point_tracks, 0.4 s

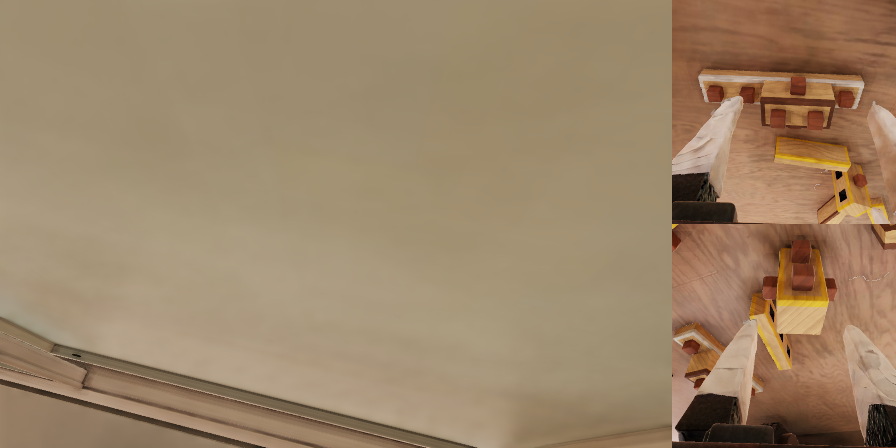R -213 41 954, 10 33 94, -83 -49 26, 50. L -18 -9 967, -1 46 89, -17 87 -46, 71. Camera 952, 0 -46 -89
0: (204.6, 225.4, 0.841)
1: (240.6, 254.6, 0.944)
2: (212.7, 236.3, 0.963)
10: (326.6, 187.0, 0.861)
11: (322.9, 239.8, 0.946)
12: (331.1, 199.5, 0.988)

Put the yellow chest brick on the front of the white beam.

0: (208.2, 228.8, 0.859)
1: (242.6, 256.7, 0.963)
2: (215.2, 238.9, 0.980)
10: (326.6, 187.1, 0.861)
11: (322.9, 239.9, 0.946)
12: (331.2, 199.4, 0.988)
